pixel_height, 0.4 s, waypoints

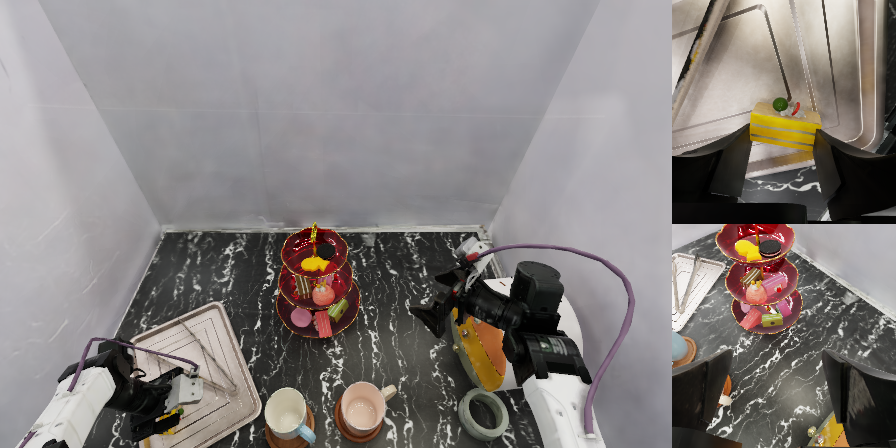R 181 562 367, -72 24 66, 68 0 74, 93. L -379 828 217, 37 93 8, 25 -1 -97, 57. Camera 857, 0 71 70, 100 0 0

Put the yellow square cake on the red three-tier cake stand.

R428291295500500500501 L157407072502500502459
